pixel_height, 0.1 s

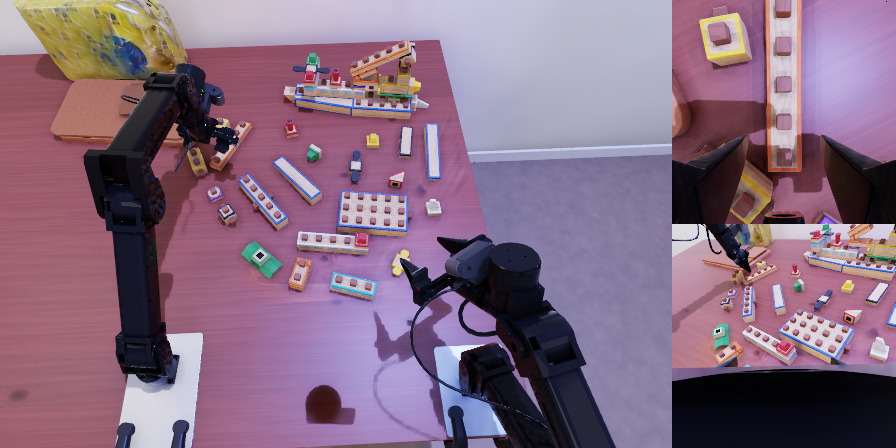R 151 651 290, -56 47 69, 82 19 54, 88. L -298 792 643, 10 97 24, 91 1 -41, 53. Camera 851, 0 88 47, 100 0 0

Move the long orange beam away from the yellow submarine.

L217146057500500500499
